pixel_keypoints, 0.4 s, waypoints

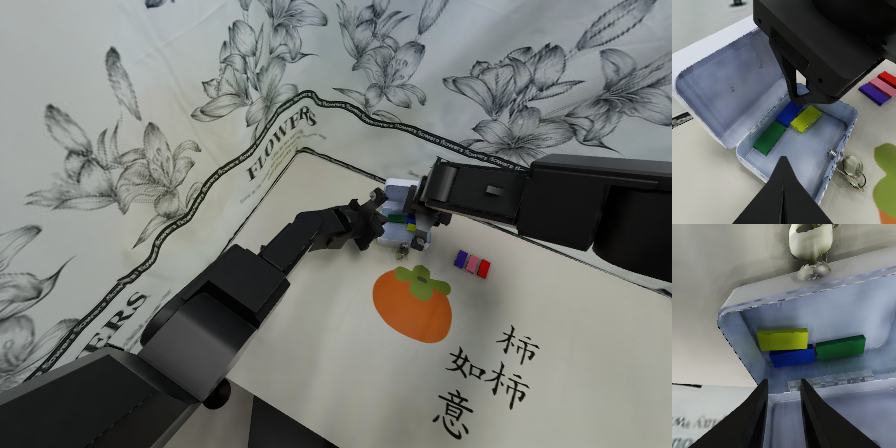R 210 -19 732, 8 26 96, -94 -31 16, 25. L 116 -7 713, 78 -10 62, 46 77 -44, 0. Base. Camera 685, 0 -49 -87

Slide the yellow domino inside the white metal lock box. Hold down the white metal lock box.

R593467505590494505575488503 L511502501550499501546490501
